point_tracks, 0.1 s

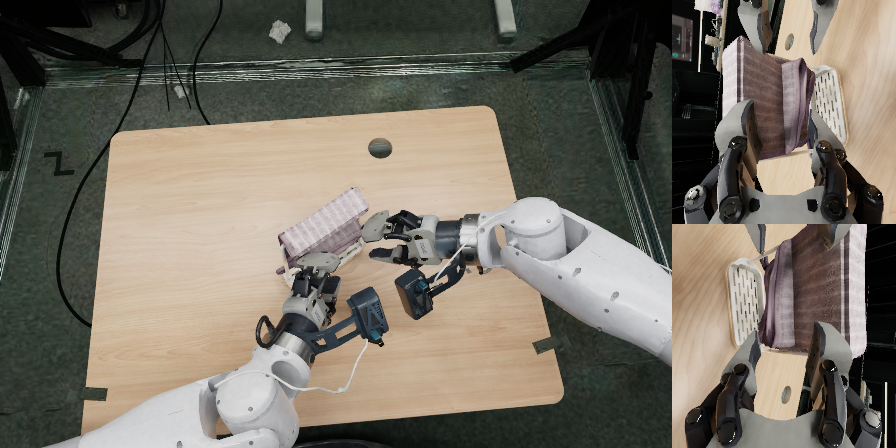R 55 28 825, -90 3 43, -30 -77 -57, 46. L -9 68 791, 35 -65 67, 30 76 58, 46. Camera 906, 0 -40 -92
0: (445.7, 239.8, 0.773)
1: (376.0, 256.8, 0.844)
2: (364.8, 225.3, 0.806)
10: (297.9, 331.0, 0.710)
11: (336.3, 283.7, 0.810)
12: (323.0, 252.7, 0.772)

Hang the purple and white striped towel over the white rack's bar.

0: (469.8, 232.8, 0.746)
1: (396.4, 253.2, 0.820)
2: (384.2, 215.1, 0.776)
10: (292.6, 348.2, 0.675)
11: (335.2, 299.8, 0.778)
12: (318.9, 262.5, 0.734)
